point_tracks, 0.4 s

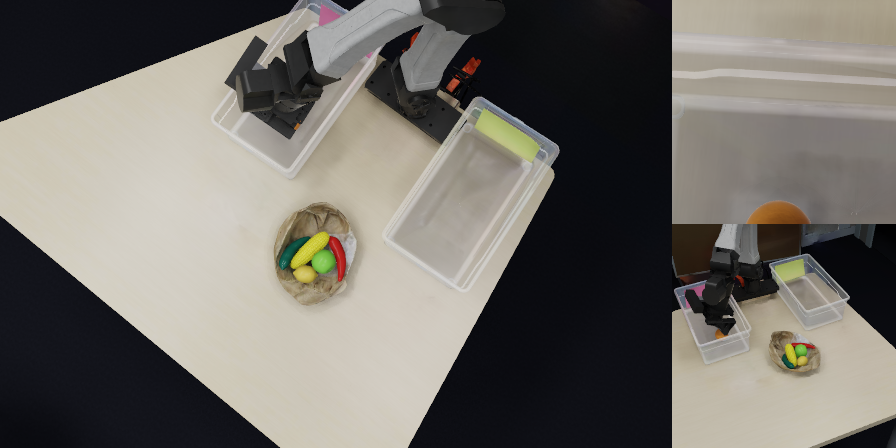R -79 -204 1089, -30 -7 95, 52 -85 11, 58. Camera 1092, 0 -17 -99
0: (311.2, 108.5, 0.975)
1: (283.6, 133.6, 1.085)
2: (305.3, 99.4, 1.093)

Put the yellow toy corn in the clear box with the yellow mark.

0: (317.7, 96.2, 0.901)
1: (287.6, 132.6, 1.006)
2: (301.4, 92.0, 1.018)
